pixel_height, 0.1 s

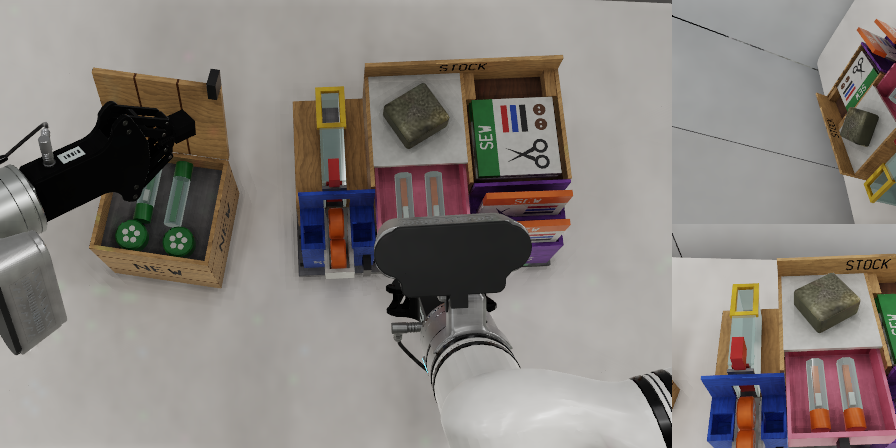R 85 759 175, -3 85 53, 100 0 5, 21. L -127 673 281, 75 34 56, -7 90 -44, 0. Camera 905, 0 96 28, 100 0 0

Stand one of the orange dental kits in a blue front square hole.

R436240155503500496501 L196149226492495495534
